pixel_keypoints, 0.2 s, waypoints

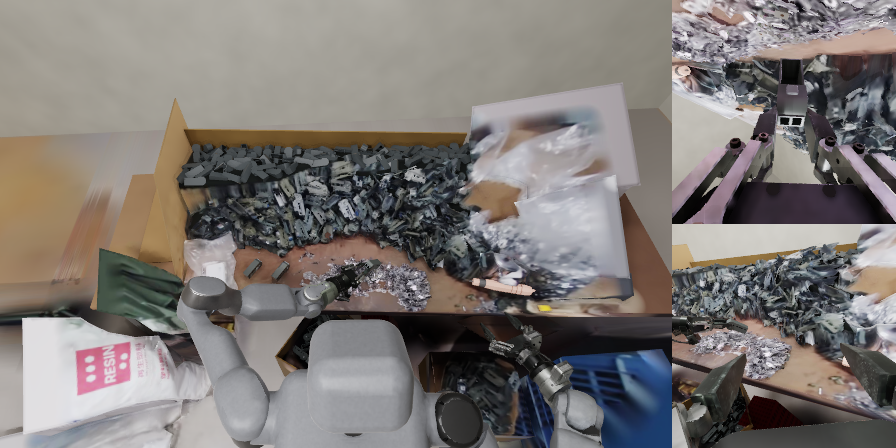R 476 287 1110, -38 -57 73, 92 -30 24, 88. L 123 158 1382, 72 -32 61, -65 -63 43, 25. Camera 1316, 1 -57 -82

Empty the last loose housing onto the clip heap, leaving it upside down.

L502580486523557483527563490
